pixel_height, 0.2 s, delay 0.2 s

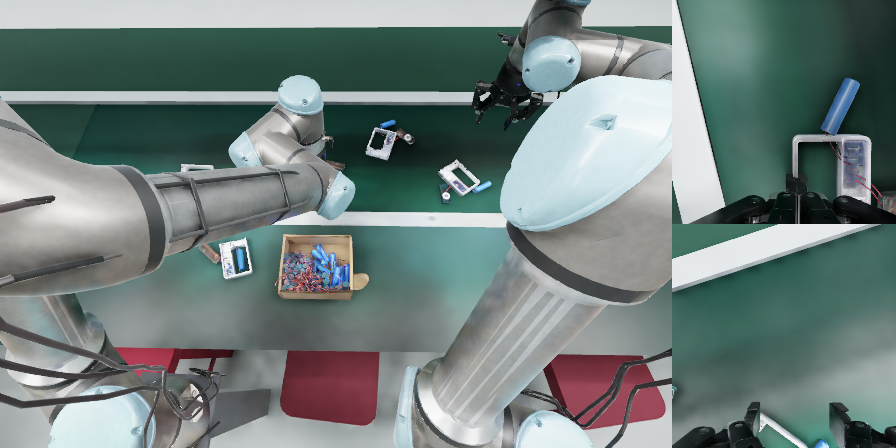R 360 649 566, 0 100 0, 94 0 -33, 60. L -73 752 454, 0 100 0, 25 0 97, 2. Camera 766, -2 91 42, 100 2 0

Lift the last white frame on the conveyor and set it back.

R493122117500500500501 L311177061500500500498
